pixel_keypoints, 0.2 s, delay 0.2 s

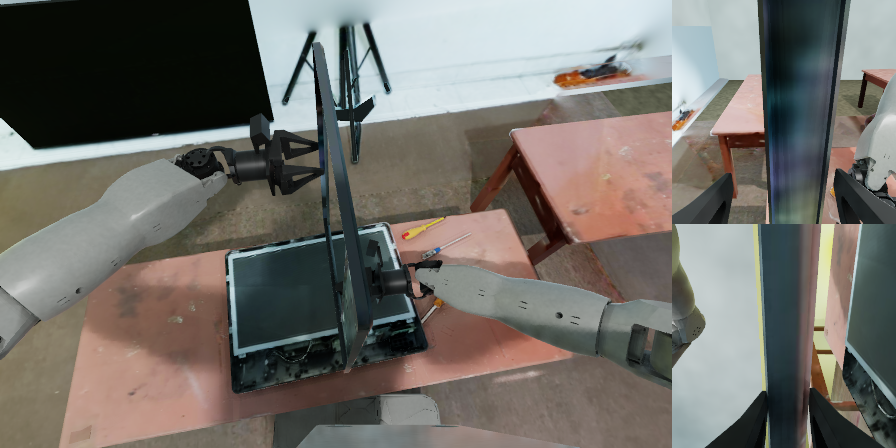R 11 146 750, -99 10 -6, 0 47 88, 26. L -37 -123 627, 99 -11 5, 12 87 -47, 61. Base. Camera 898, 0 -47 -88

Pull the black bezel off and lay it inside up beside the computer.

R557587500505594515505598486 L422415498487429500483383496
